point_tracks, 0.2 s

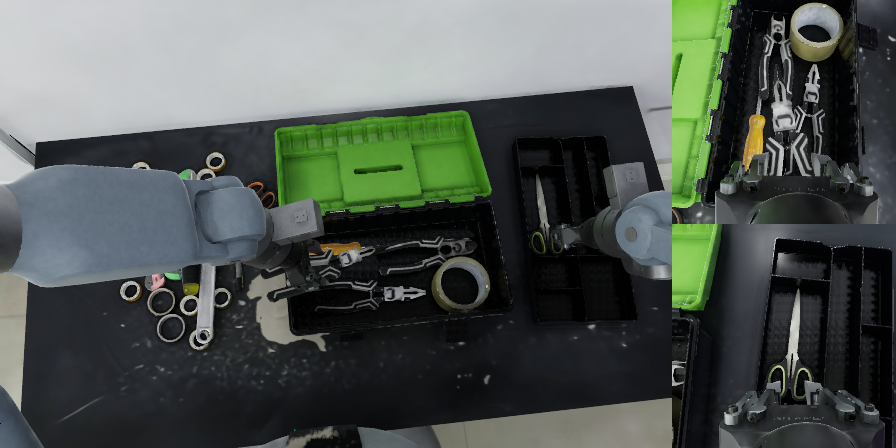R 391 20 982, -3 5 100, 99 -12 4, 26. L -22 70 914, 36 25 90, 17 93 -33, 48. Camera 1014, 0 -30 -95
0: (594.6, 232.9, 0.862)
1: (548.1, 236.8, 0.981)
2: (573.9, 233.7, 0.982)
10: (290.5, 252.2, 0.806)
11: (325.8, 287.9, 0.903)
12: (319.0, 247.7, 0.925)

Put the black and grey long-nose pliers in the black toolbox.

0: (594.4, 232.8, 0.862)
1: (547.8, 236.7, 0.981)
2: (573.7, 233.6, 0.982)
10: (314.4, 258.7, 0.805)
11: (343.6, 282.0, 0.908)
12: (342.7, 267.1, 0.916)
